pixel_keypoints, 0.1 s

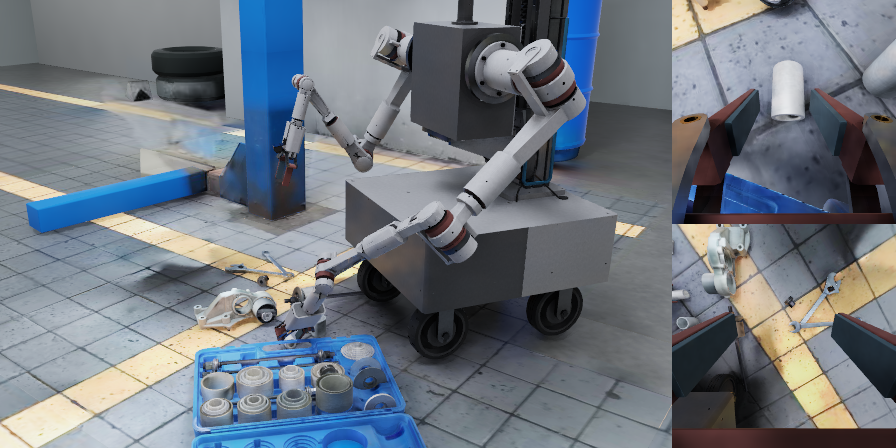R -174 -132 2172, -26 94 23, -32 -31 89, 78. L -130 317 1900, -32 53 78, 89 -10 44, 46. Camera 980, 0 -94 -34

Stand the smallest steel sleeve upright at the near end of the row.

R455384500450444500442432500 L466644501465668502441675500
